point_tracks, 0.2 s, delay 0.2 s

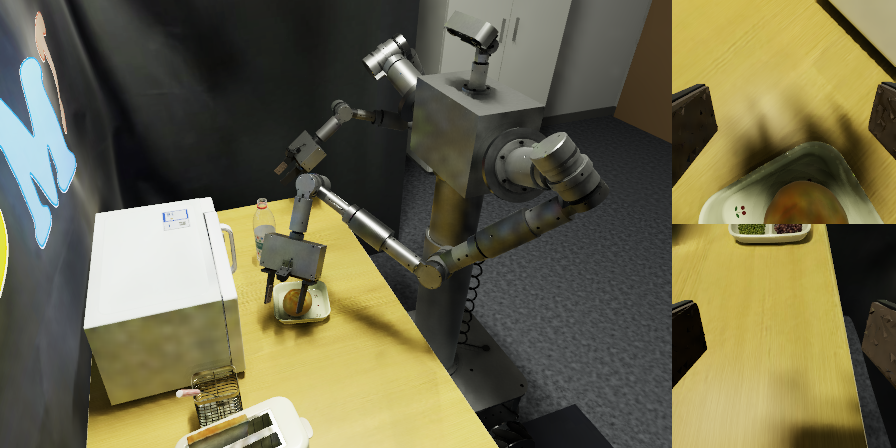R -184 -164 1666, -72 68 14, -34 -51 79, 78. L -129 194 1212, -20 98 10, -93 -22 30, 78. Camera 954, 0 -83 -56
0: (306.9, 150.7, 1.650)
1: (285.5, 182.1, 1.628)
2: (278.3, 169.5, 1.705)
10: (292.9, 255.4, 1.199)
11: (266.2, 297.4, 1.227)
12: (301.8, 308.0, 1.197)

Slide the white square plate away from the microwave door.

0: (307.0, 150.8, 1.650)
1: (285.5, 182.1, 1.628)
2: (278.3, 169.5, 1.705)
10: (288.4, 269.4, 1.219)
11: (262.1, 310.1, 1.247)
12: (297.0, 321.1, 1.217)
